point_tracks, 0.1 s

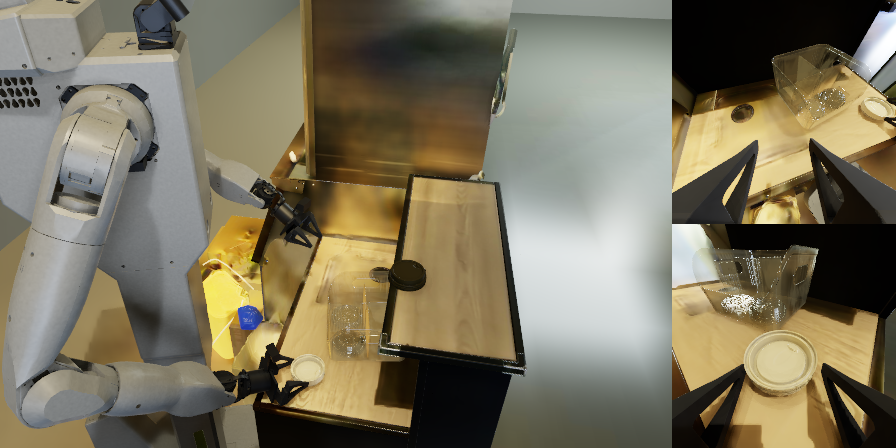R -104 397 1373, 85 -3 53, 47 49 -73, 89. L -69 49 1612, 75 66 -7, -50 49 -71, 60. Camera 1135, 0 -83 -56
0: (255.2, 381.8, 1.310)
1: (288.8, 359.0, 1.413)
2: (306.0, 387.8, 1.334)
10: (285.4, 214.3, 1.620)
11: (306.9, 246.3, 1.583)
12: (320.5, 233.1, 1.640)

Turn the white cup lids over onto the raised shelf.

0: (258.2, 380.8, 1.314)
1: (291.2, 358.0, 1.418)
2: (308.8, 387.0, 1.338)
10: (285.4, 214.3, 1.620)
11: (307.0, 246.3, 1.583)
12: (320.6, 233.0, 1.640)
